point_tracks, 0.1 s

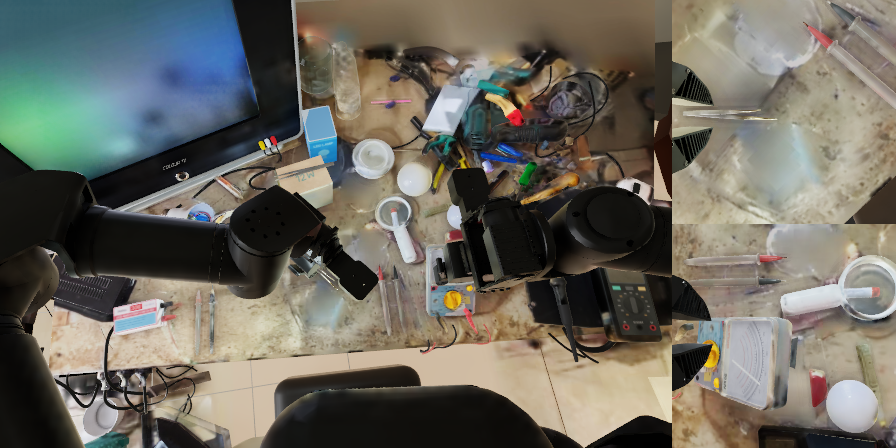R 206 95 641, 0 33 94, 99 -10 3, 19. L -40 82 727, 0 33 94, -67 70 -25, 18. Camera 777, 0 -33 -94
0: (474.1, 260.8, 0.528)
1: (439.2, 277.6, 0.640)
2: (460.6, 275.3, 0.641)
10: (312.8, 248.3, 0.614)
11: (310.0, 270.9, 0.722)
12: (322.8, 257.3, 0.732)

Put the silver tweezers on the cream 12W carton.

0: (474.1, 260.9, 0.527)
1: (439.2, 277.6, 0.640)
2: (460.5, 275.3, 0.641)
10: (314.1, 249.1, 0.622)
11: (310.1, 272.4, 0.730)
12: (325.2, 256.6, 0.741)
